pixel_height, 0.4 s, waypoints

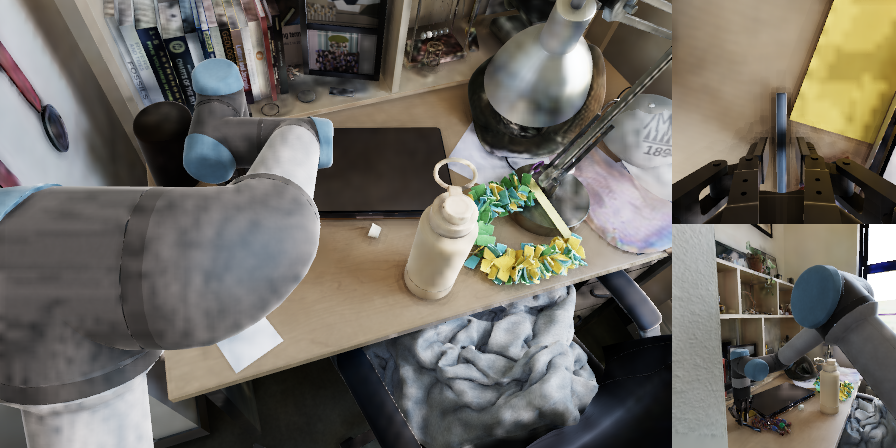R -187 762 573, 0 100 -1, 96 0 28, 24. Camera 787, 0 84 54, 100 0 0

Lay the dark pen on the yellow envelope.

R247190023501500499498
